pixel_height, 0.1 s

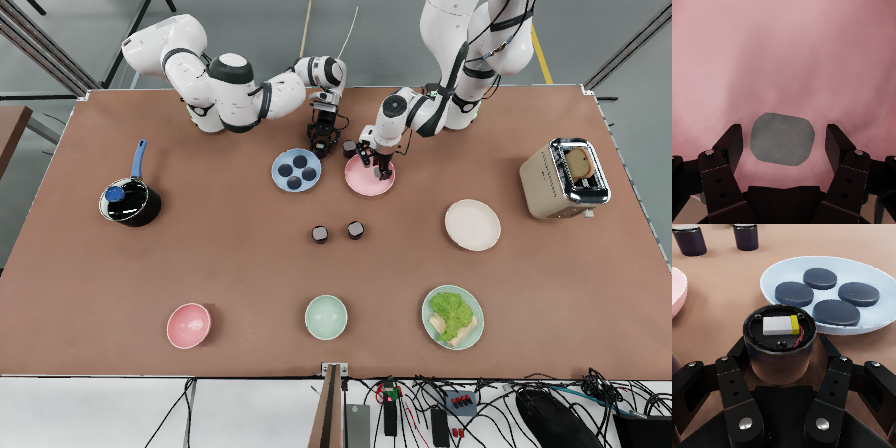R -81 921 653, -22 38 -90, -97 -2 23, 67. L 160 930 555, 1 100 0, -33 0 94, 67. Camera 940, -1 94 33, 100 1 0

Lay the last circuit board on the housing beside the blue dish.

R321151022499495498499 L379172010500500500499
